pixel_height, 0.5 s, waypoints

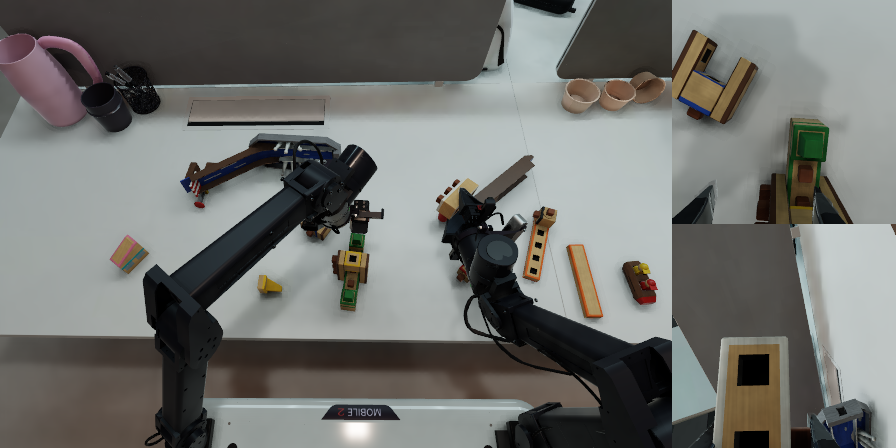R 208 705 409, -10 18 98, -22 96 -20, 43. L -25 723 378, 5 95 30, 99 -2 -10, 49. Camera 865, -4 89 46, 100 4 0

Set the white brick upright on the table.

R458201160500500500457 L366201138517543454501
